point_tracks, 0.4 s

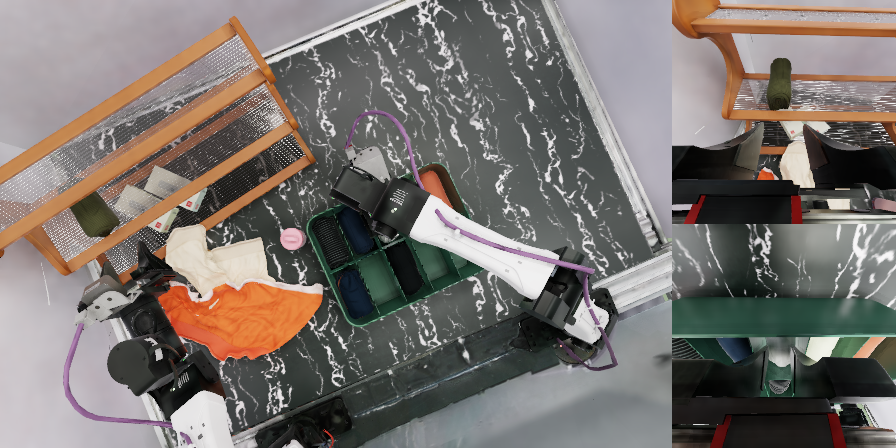R 98 -9 850, -2 -9 100, 90 -43 -2, 31. L -358 58 699, -55 -83 14, 83 -55 2, 64. Camera 898, 0 -4 -100
0: (392.9, 225.2, 0.731)
1: (372.5, 225.1, 0.851)
2: (394.9, 214.5, 0.850)
10: (158.2, 319.3, 0.682)
11: (144.1, 244.5, 0.699)
12: (102.3, 272.0, 0.698)

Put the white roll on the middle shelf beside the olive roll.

0: (398.0, 226.4, 0.716)
1: (375.3, 223.9, 0.834)
2: (395.4, 214.6, 0.835)
10: (185.7, 342.3, 0.679)
11: (180.7, 263.2, 0.697)
12: (127.9, 291.9, 0.692)
